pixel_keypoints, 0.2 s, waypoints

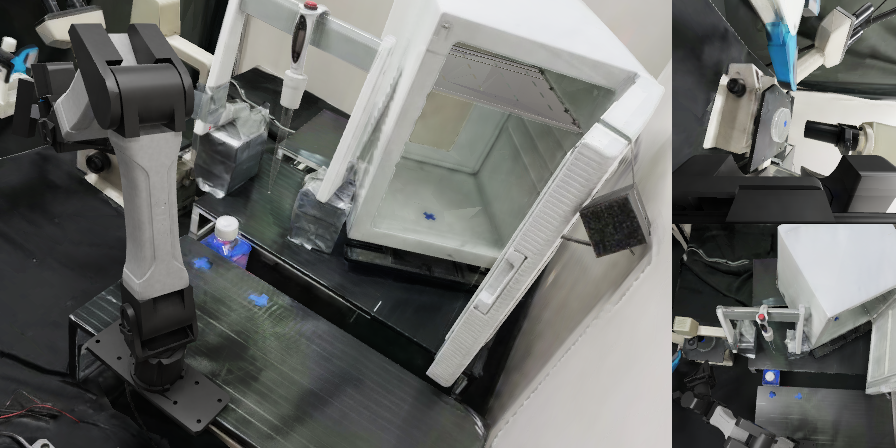R -369 -181 1029, -1 -28 96, 27 -93 -26, 46. Camera 685, 27 -75 -60

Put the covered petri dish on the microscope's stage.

R271363501293381502299323501
